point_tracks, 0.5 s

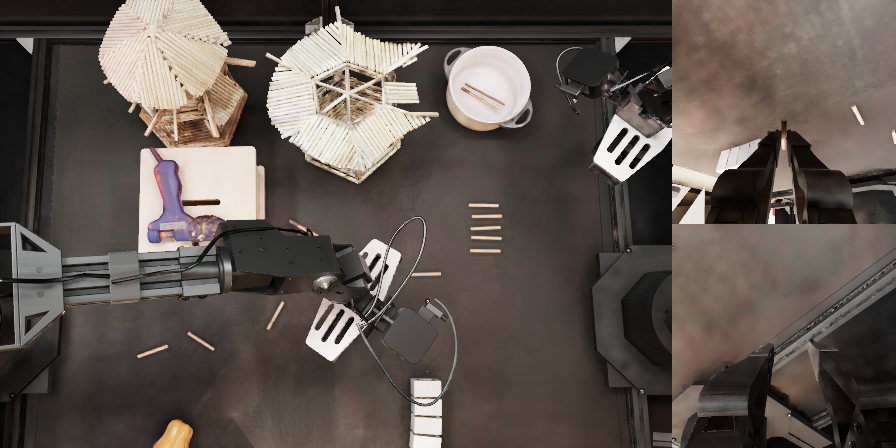R 358 -94 793, 1 18 98, 64 -76 13, 25. L 50 123 801, 35 39 85, 56 -81 15, 3. Camera 871, 1 -16 -99
0: (655.1, 120.6, 0.675)
1: (598.2, 165.2, 0.790)
2: (618.1, 139.7, 0.796)
10: (343.4, 289.6, 0.699)
11: (378.5, 309.3, 0.803)
12: (368.9, 323.9, 0.800)

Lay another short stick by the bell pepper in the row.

0: (655.1, 120.6, 0.675)
1: (597.9, 165.6, 0.790)
2: (618.2, 139.7, 0.796)
10: (390.9, 269.4, 0.705)
11: (426.1, 284.8, 0.807)
12: (420.9, 298.8, 0.804)
